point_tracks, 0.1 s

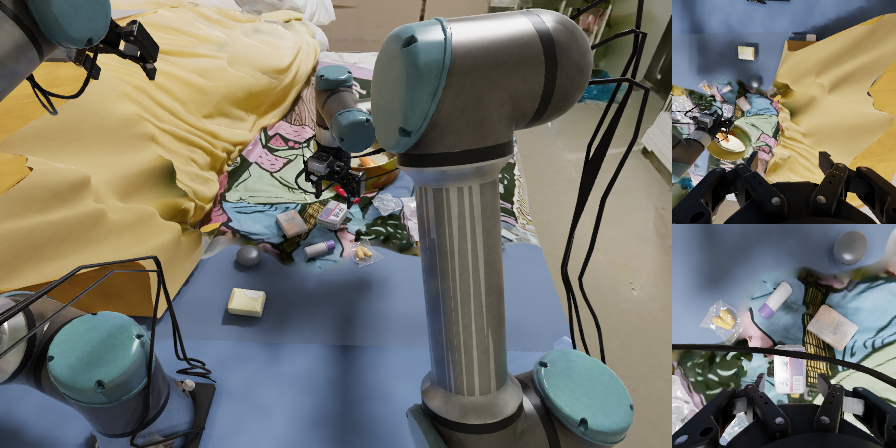R -4 -55 1072, 0 73 68, -90 -30 32, 78. L -338 -239 720, 5 32 95, -100 -3 7, 88. Camera 735, 0 -73 -68
0: (334.2, 159.2, 0.990)
1: (353.0, 206.7, 1.056)
2: (316.3, 195.2, 1.088)
10: (81.9, 18.9, 0.607)
11: (93.8, 74.9, 0.724)
12: (158.4, 75.4, 0.717)

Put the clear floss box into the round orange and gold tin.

0: (333.3, 168.1, 1.003)
1: (352.2, 214.3, 1.069)
2: (315.5, 203.4, 1.099)
